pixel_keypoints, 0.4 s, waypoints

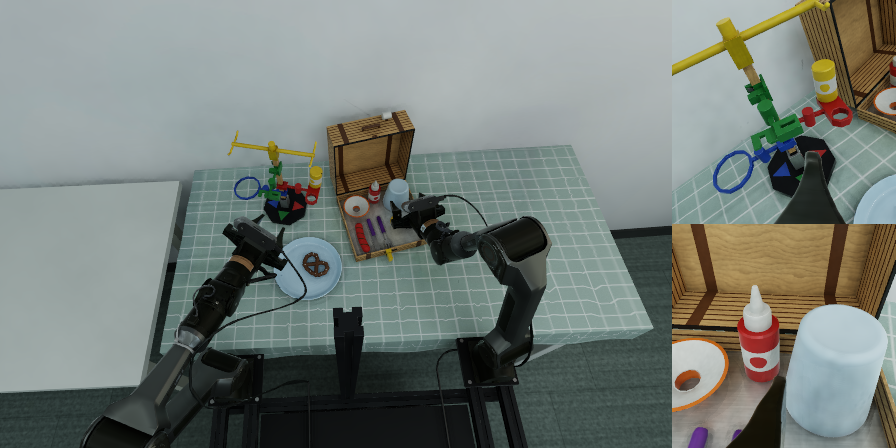R 195 -62 1061, -28 -60 75, 95 -27 13, 77. L -145 5 855, 31 -61 73, 83 55 10, 47. Camera 981, -2 -50 -87

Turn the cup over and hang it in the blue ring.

R590506500553474500587458501 L398578490437515464405502481
